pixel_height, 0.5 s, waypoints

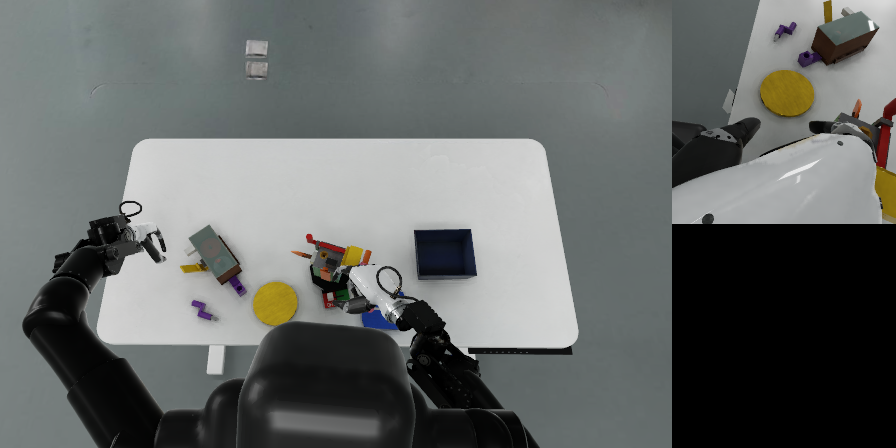R -20 1043 291, -79 61 1, -8 -12 99, 40, tips -18 111 203, -19 175 220, -32 110 174, -53 115 167, -72 125 156. L -440 1125 407, 47 84 -25, -30 42 85, 26, tips 30 115 190, 33 177 200, 39 126 149, 60 131 142, 82 135 135. Camera 1221, -2 92 40, 100 2 0

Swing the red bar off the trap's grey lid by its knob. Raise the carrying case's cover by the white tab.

R333280206495494504497 L164253096499492493506t500500500i500500500
